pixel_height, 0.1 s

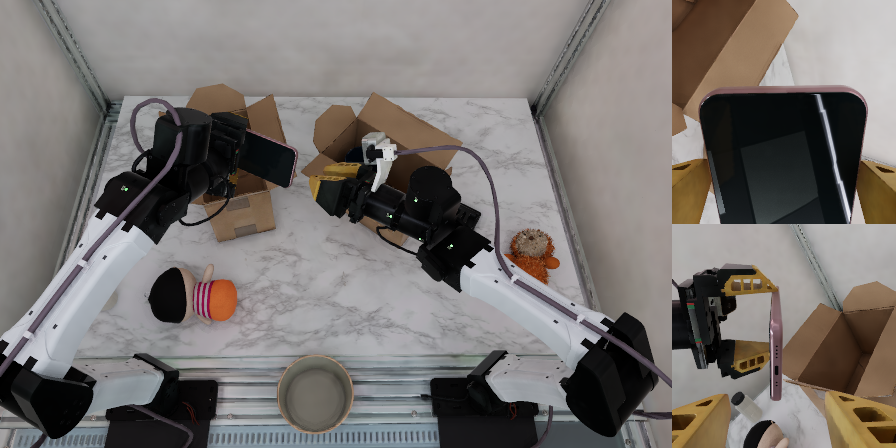R -4 631 441, -87 3 49, 43 51 74, 48. L -150 642 502, 28 55 79, 23 -84 50, 73. Camera 973, 2 87 49, 100 -3 0

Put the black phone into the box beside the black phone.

R323177342500500500501 L238143342504501497459
